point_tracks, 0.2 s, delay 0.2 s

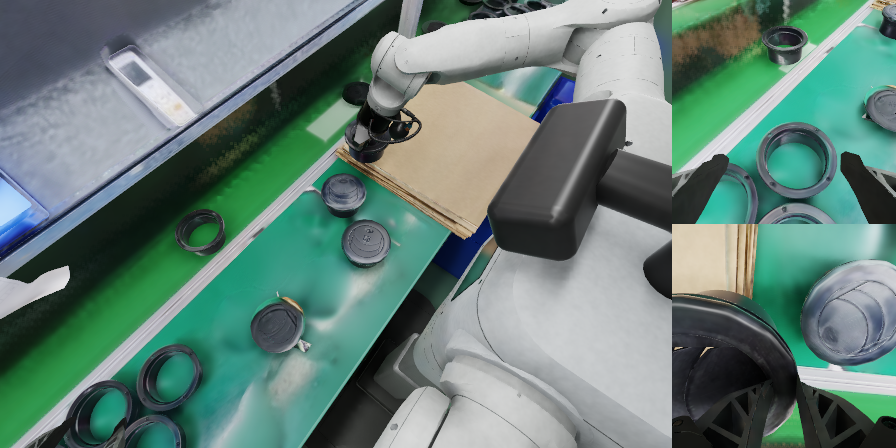R 61 -196 795, -24 34 91, -52 74 -42, 18. L -363 300 465, 0 -36 93, 100 1 0, 82. Camera 755, 0 -48 -87
0: (376.7, 116.3, 0.686)
1: (363.5, 142.5, 0.803)
2: (356.3, 152.0, 0.787)
10: (15.7, 526.5, 0.353)
11: (127.5, 425.4, 0.465)
12: (59.1, 424.5, 0.465)

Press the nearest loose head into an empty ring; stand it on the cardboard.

0: (414.1, 95.2, 0.723)
1: (394.0, 124.3, 0.836)
2: (390.6, 128.8, 0.828)
10: (15.9, 526.5, 0.353)
11: (127.6, 425.3, 0.465)
12: (59.1, 424.5, 0.465)
